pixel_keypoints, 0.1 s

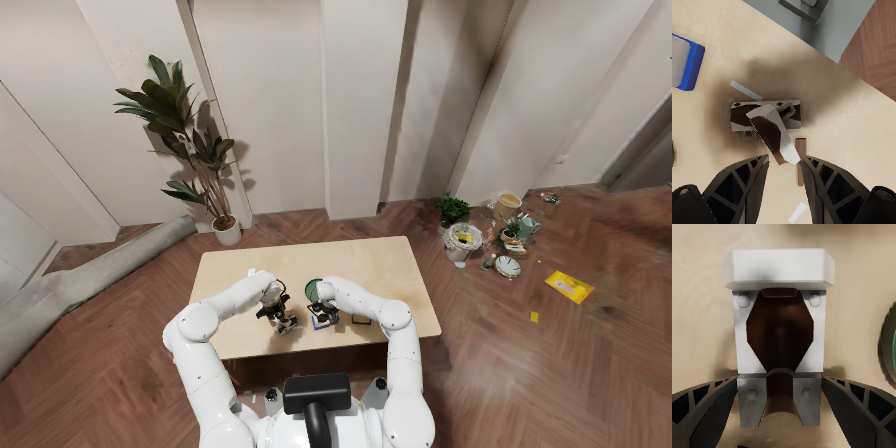R -18 424 1271, 0 68 73, -27 -71 66, 60. L -256 393 1185, 0 68 73, -80 44 -41, 24. Camera 1257, 0 -68 -73

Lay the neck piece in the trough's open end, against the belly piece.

R495618500497642511494630490 L437616500438639502445632498
